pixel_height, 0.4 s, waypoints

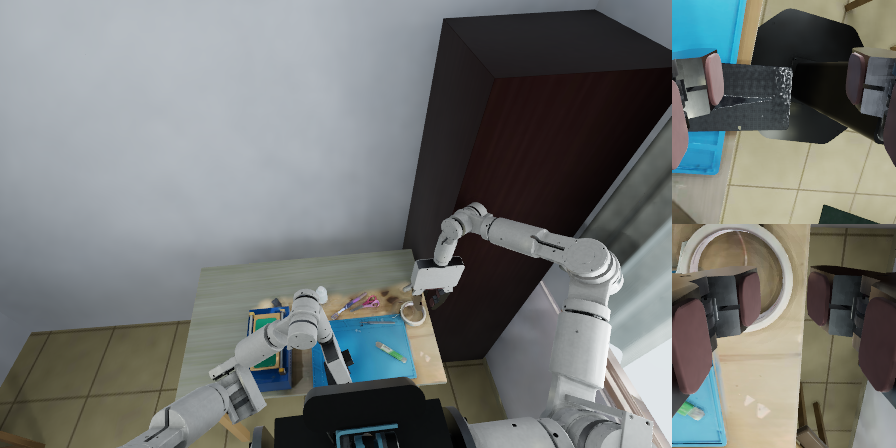R 306 1193 658, 0 100 1, 100 0 5, 45. L 10 1177 357, 24 96 -17, 27 -23 -94, 101. Camera 1257, -2 74 68, 100 3 0

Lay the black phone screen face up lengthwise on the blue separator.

R426306064500500500496 L351388080500500500499
